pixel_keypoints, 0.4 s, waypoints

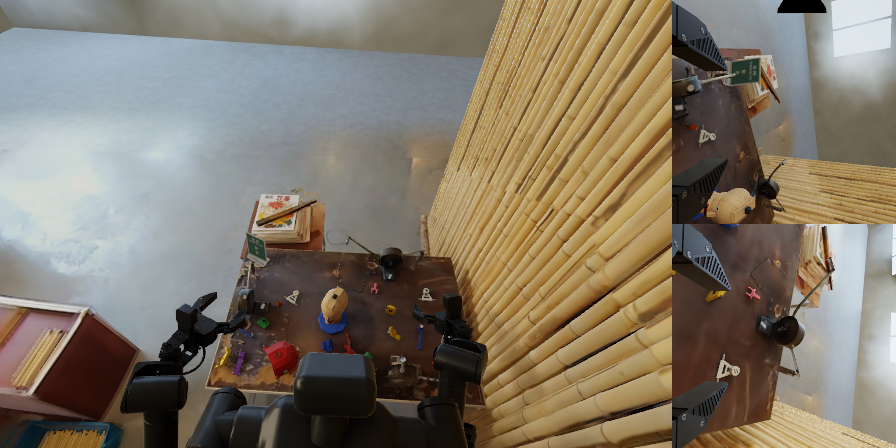R 339 290 1196, -19 -22 96, 98 -13 17, 108. L -330 241 1034, 35 -42 84, 92 32 -22, 104. Camera 1261, 2 -66 -75

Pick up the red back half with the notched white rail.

L380625504414610515401597505
